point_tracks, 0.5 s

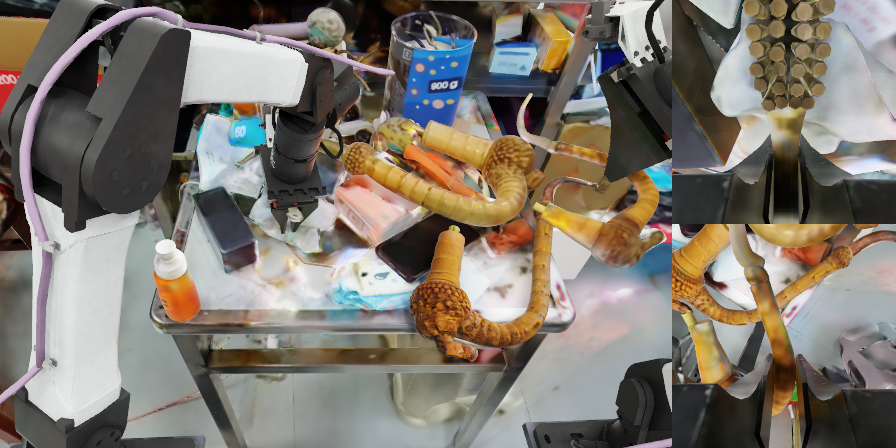R 306 -65 512, -30 32 90, 80 -42 42, 17. L -72 -3 701, -22 48 85, 95 -10 30, 12. Camera 556, 3 -67 -74
0: (737.2, 102.3, 0.404)
1: (609.7, 170.1, 0.504)
2: (628.4, 157.5, 0.519)
10: (299.3, 176.1, 0.599)
11: (297.6, 221.0, 0.706)
12: (276.5, 223.1, 0.696)

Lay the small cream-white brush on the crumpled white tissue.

0: (737.2, 102.5, 0.404)
1: (614.0, 167.4, 0.507)
2: (624.2, 160.5, 0.516)
10: (300.0, 177.9, 0.597)
11: (292.2, 222.3, 0.702)
12: (278.9, 223.5, 0.695)
